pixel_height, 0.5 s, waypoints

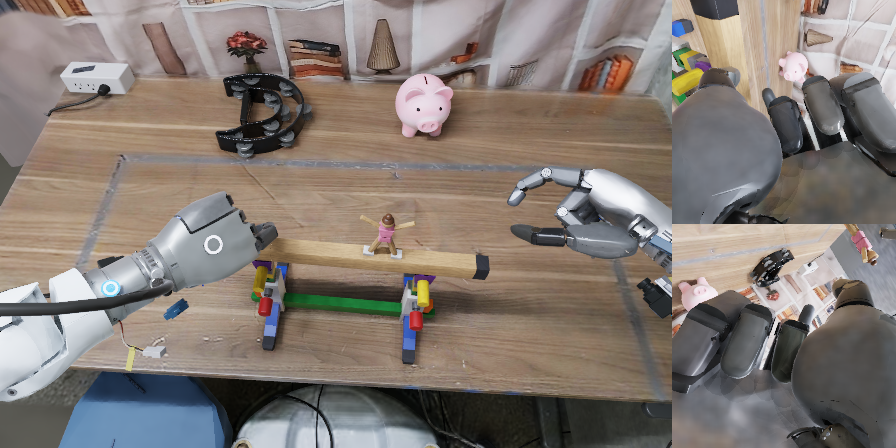R 221 465 305, -86 50 10, -11 0 -99, 29, tips -38 -145 234, -36 -183 234, -9 -140 134, 11 -142 126, 27 -153 114. L -125 540 315, -3 76 64, 75 -40 52, 32, tips -41 148 228, -40 188 228, -13 148 138, 9 151 137, 24 157 119. Camera 786, 0 85 53, 100 0 0

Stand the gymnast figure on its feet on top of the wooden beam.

R518216321500500500503t500500500i500500500l500500500 L184206253491488489501t500500500i500499500
